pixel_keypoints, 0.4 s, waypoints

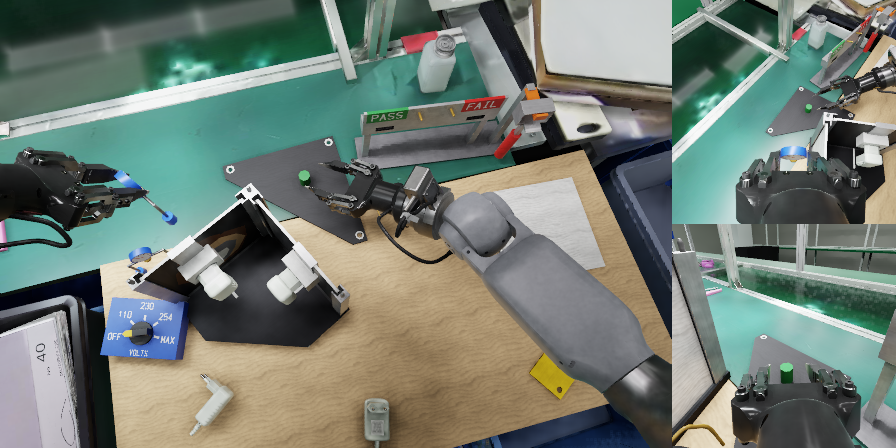R -33 -84 768, -80 -29 53, 47 -85 25, 49. L -248 -48 519, 34 -13 93, 78 60 -20, 34. Camera 768, 0 -29 -96

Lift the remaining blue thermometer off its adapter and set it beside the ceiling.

R538455500471455499492404501 L232426679321435648296409642
